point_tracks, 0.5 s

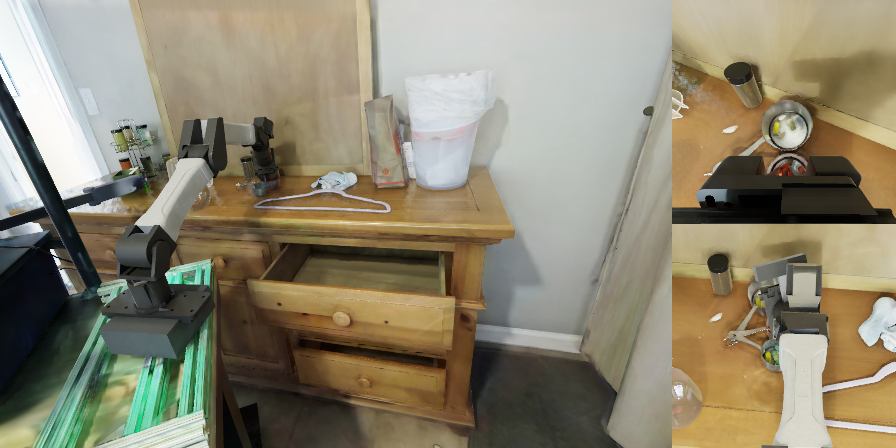R -251 -158 1204, -10 27 96, 98 -15 14, 16. Camera 385, -10 -89 -44
0: (264.5, 167.0, 1.089)
1: (263.2, 181.8, 1.202)
2: (273.0, 180.6, 1.207)

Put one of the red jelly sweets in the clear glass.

0: (264.2, 166.6, 1.089)
1: (263.0, 181.8, 1.201)
2: (272.7, 180.6, 1.206)
